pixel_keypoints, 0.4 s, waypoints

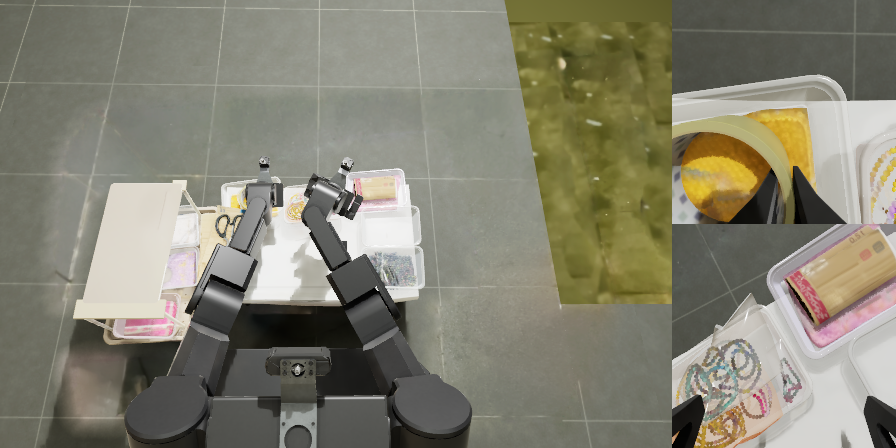R 2 -76 1291, 16 -7 99, 88 46 -11, 99. L -198 -81 1396, -3 -2 100, 100 -1 3, 9. Camera 1311, 1 -38 -92

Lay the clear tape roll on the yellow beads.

R493459500481443500521474500 L428455499440458499426458499
